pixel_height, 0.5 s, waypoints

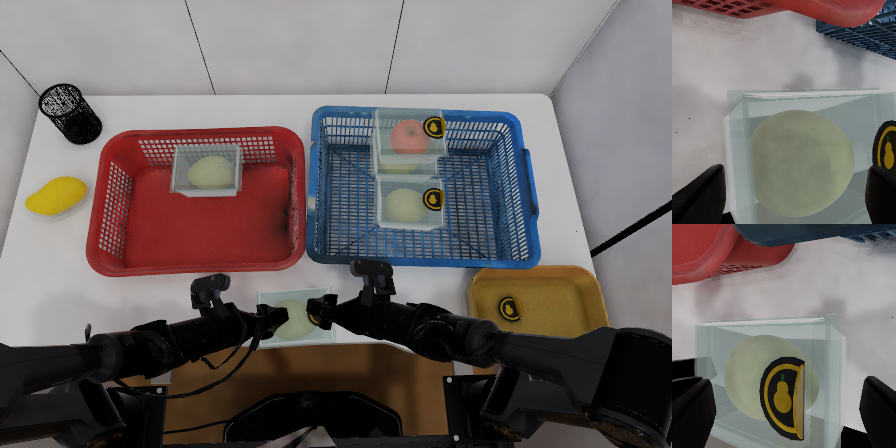R 18 799 181, -61 72 33, 78 62 9, 76. L -97 820 167, 59 72 35, 78 -63 -2, 71. Camera 902, 3 92 39, 100 -3 0

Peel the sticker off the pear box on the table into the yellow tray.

R334302123496503491493 L260318077495491500499
